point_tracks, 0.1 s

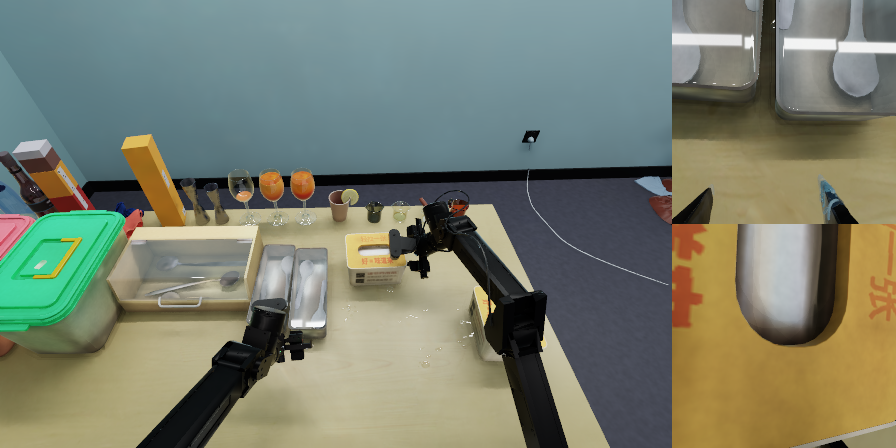R 206 91 1024, -40 33 85, 0 -93 36, 55. L -127 281 815, 10 18 98, 99 -10 -8, 54. Camera 859, -2 -71 -71
0: (431.6, 243.1, 0.922)
1: (406.7, 267.0, 1.011)
2: (404.8, 242.6, 1.038)
10: (266.8, 352.5, 0.697)
11: (297.3, 342.4, 0.812)
12: (266.5, 344.5, 0.818)

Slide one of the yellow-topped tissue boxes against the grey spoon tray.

0: (422.5, 247.5, 0.919)
1: (397.5, 270.2, 1.009)
2: (395.1, 244.9, 1.034)
10: (266.8, 352.6, 0.697)
11: (297.2, 342.4, 0.812)
12: (266.7, 344.5, 0.818)
